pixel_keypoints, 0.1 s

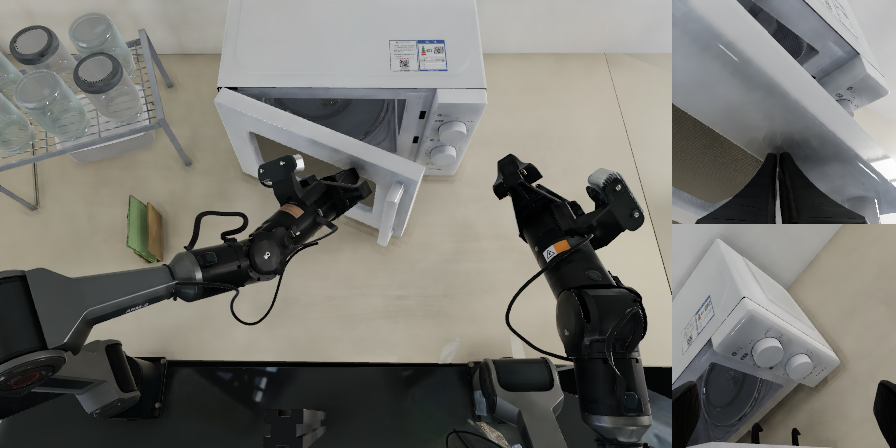R 257 -47 624, 1 -62 78, 66 59 46, 99. L 22 -74 722, 57 -53 64, 69 -11 -71, 0. Camera 866, -2 -38 -93

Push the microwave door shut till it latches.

R724536500668403498711489502 L485473512528402506519408506
